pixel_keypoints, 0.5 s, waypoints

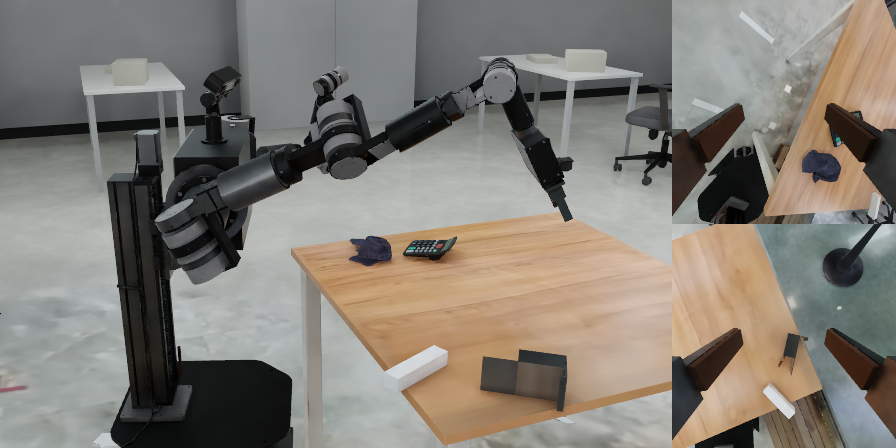R 438 -32 1412, 47 83 29, -4 35 -94, 74. L 92 -208 2478, 49 84 24, 67 -18 -72, 74. Base. Head -14 36. Camera 851, 0 -94 -34

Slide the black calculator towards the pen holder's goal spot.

R699396500717464500729487500 L527380472553424479527438462 E500500
